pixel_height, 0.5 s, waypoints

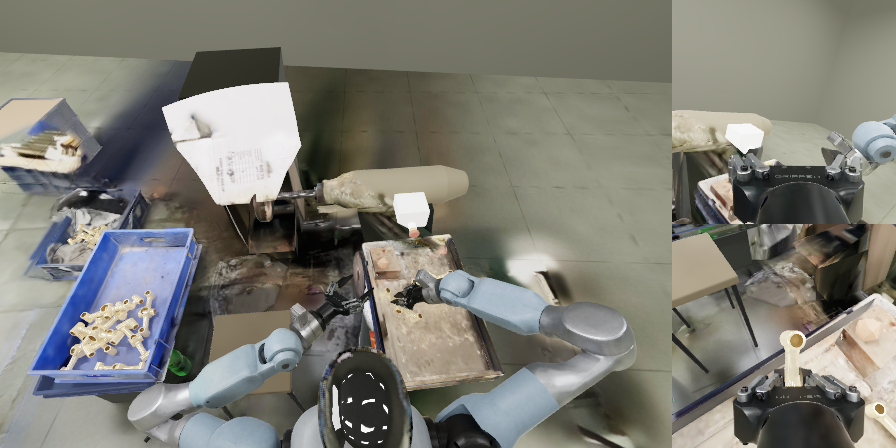R 179 1134 560, -50 82 29, 47 -3 88, 20. L 55 900 501, 71 9 70, 69 -25 -68, 82. Camera 1744, -2 78 63, 100 2 0

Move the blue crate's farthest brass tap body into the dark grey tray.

R415304515506470429480 L362282844500500500501
